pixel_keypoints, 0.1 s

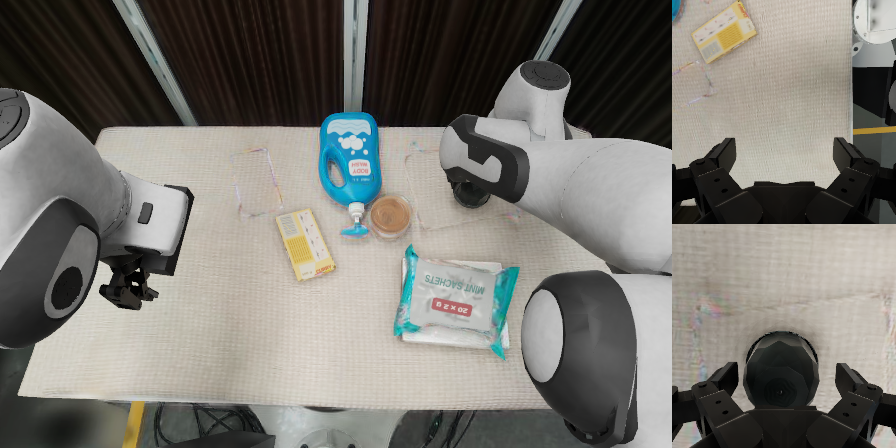R 295 -82 932, 0 40 92, -100 6 -3, 85. L -238 49 598, 0 35 94, -13 93 -35, 85. Camera 897, 0 -38 -93

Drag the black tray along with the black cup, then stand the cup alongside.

R656398526662438523614444524
